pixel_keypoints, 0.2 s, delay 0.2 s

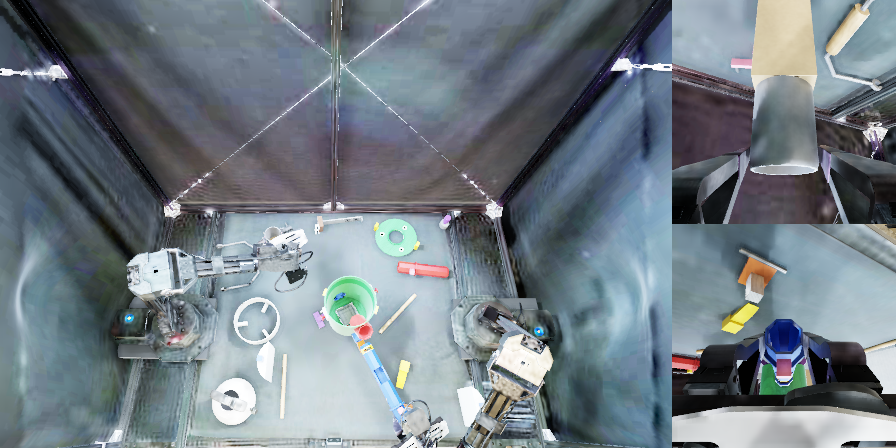R 177 516 1023, -33 -23 91, -89 40 -22, 34. L -193 36 1168, -37 -22 90, -86 45 -24, 51. Camera 1228, 1 -45 -89

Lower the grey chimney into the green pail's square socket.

R589835500568782496562787504 L446527461434514470443509462
